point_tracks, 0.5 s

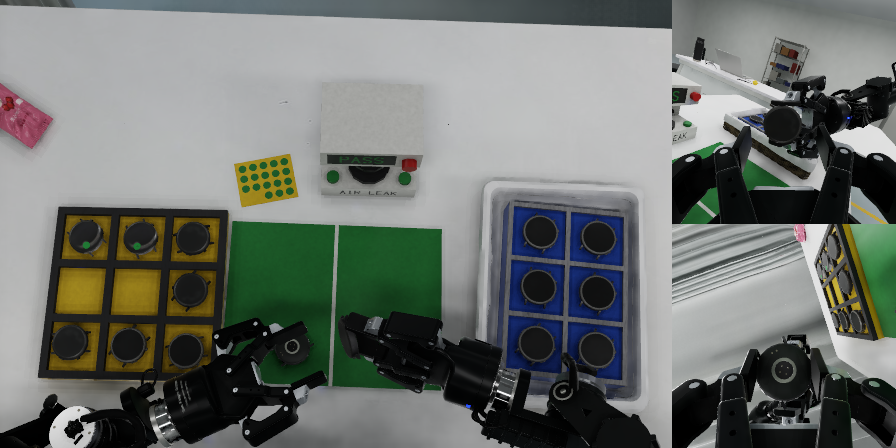R 21 124 938, -94 -30 17, -4 58 82, 46. L -30 144 925, 91 -41 2, 35 74 -57, 64. Camera 1101, 0 -28 -96
0: (456.6, 368.7, 0.917)
1: (356.4, 319.4, 0.911)
2: (353.2, 346.5, 0.965)
10: (211.6, 397.5, 0.923)
11: (322.3, 384.8, 0.901)
12: (297.5, 322.2, 0.949)

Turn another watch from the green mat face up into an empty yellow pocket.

0: (453.1, 378.9, 0.913)
1: (355.4, 326.7, 0.912)
2: (349.3, 349.3, 0.948)
10: (243.6, 385.3, 0.928)
11: (352.5, 371.7, 0.899)
12: (329.1, 311.5, 0.945)
